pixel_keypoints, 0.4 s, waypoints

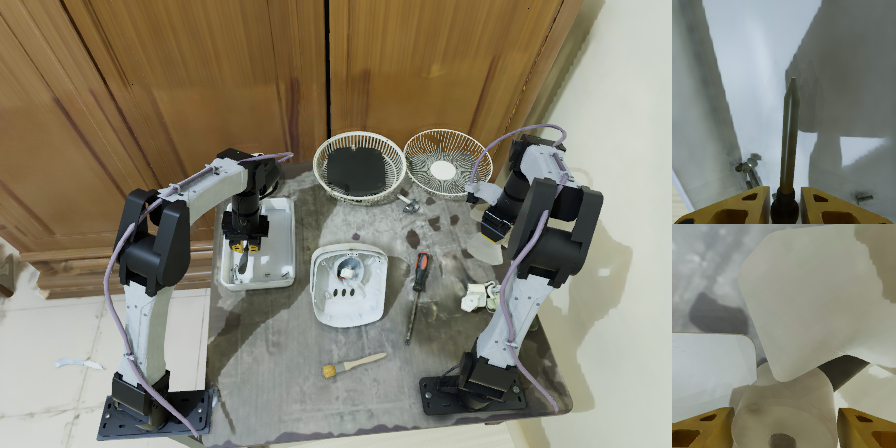R 380 13 974, -1 61 79, 70 -56 44, 46. L -211 56 970, -14 68 71, 99 6 14, 13. Camera 880, 0 -57 -82

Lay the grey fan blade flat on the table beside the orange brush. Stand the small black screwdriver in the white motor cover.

R683446476662499493666492471 L410468475417519483408519485
